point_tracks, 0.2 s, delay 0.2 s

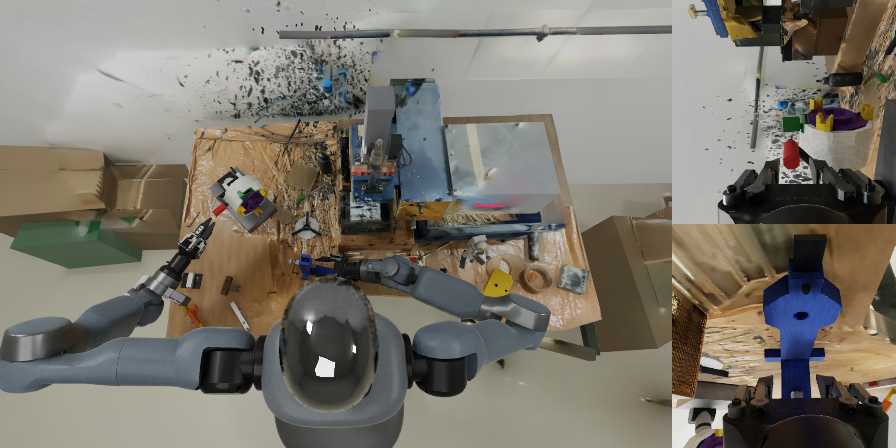R -69 145 1273, -84 0 54, -22 91 -35, 47. L -377 -3 1142, 52 -80 30, 2 36 93, 33. Camera 1283, -1 -36 -93
0: (346.1, 269.2, 1.208)
1: (317.8, 257.7, 1.284)
2: (313.1, 276.6, 1.261)
10: (185.3, 255.8, 1.106)
11: (213.6, 226.1, 1.166)
12: (207.9, 219.7, 1.117)

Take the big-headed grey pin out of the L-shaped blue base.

0: (341.7, 269.3, 1.218)
1: (313.9, 257.6, 1.294)
2: (309.0, 276.8, 1.270)
10: (185.3, 255.8, 1.106)
11: (213.6, 226.1, 1.167)
12: (207.8, 219.6, 1.117)
